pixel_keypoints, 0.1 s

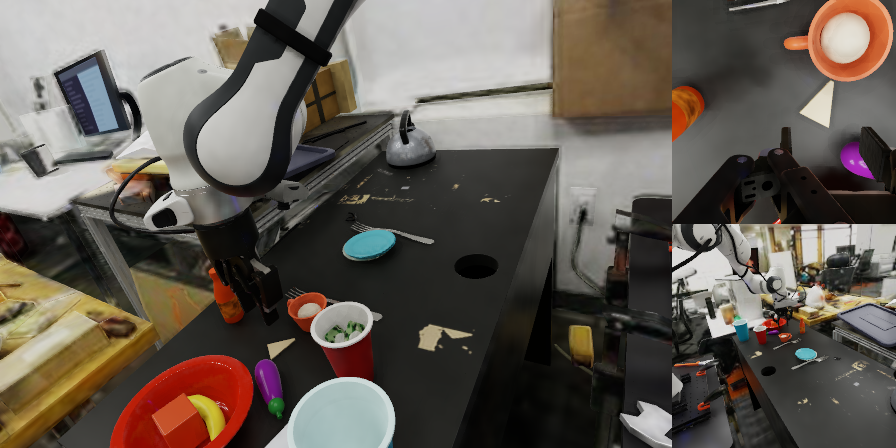R -112 127 618, 23 86 46, 70 18 -69, 54. Camera 445, -22 -86 -46

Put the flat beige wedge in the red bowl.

R400551522414638517440661523
